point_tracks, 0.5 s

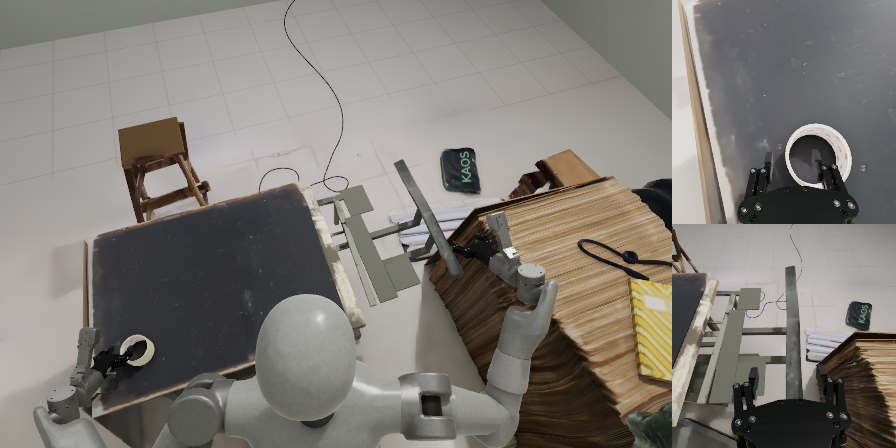R 388 51 1172, -31 -37 88, 93 -31 20, 71. L -654 382 1198, -1 -23 97, 100 1 2, 48. Camera 1304, 2 -52 -86
0: (493.9, 259.4, 1.067)
1: (453.8, 246.0, 1.163)
2: (480.3, 236.3, 1.181)
10: (96.7, 374.6, 1.081)
11: (130.8, 350.6, 1.198)
12: (108.1, 350.6, 1.197)

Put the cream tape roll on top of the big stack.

10: (98.4, 372.9, 1.095)
11: (130.4, 349.1, 1.212)
12: (110.9, 349.1, 1.211)
